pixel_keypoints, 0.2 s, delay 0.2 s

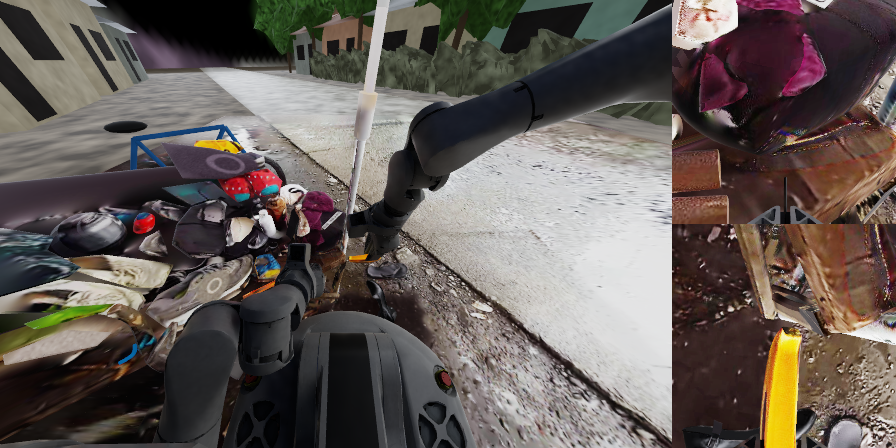R 103 99 598, -10 57 82, -13 -82 56, 15. L -70 135 587, 6 -1 100, 100 2 -6, 1. Base. Camera 966, 0 -75 -66

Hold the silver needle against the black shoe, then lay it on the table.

R540517500530552504529541495 L466582490478564492474564491 B500500500
